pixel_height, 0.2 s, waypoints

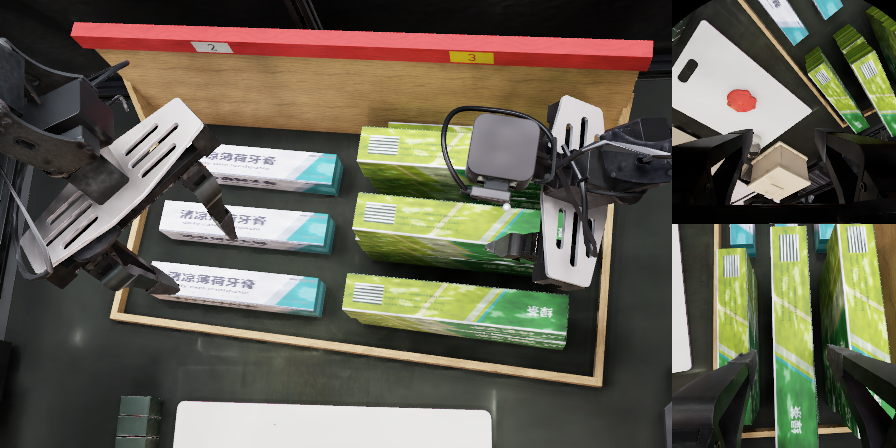R 8 667 211, -61 79 10, 16 0 99, 52. L -227 540 155, 19 96 -19, 74 -2 67, 53. Camera 850, -20 93 30, 98 21 0

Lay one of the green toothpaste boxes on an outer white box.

R504220165499502500501
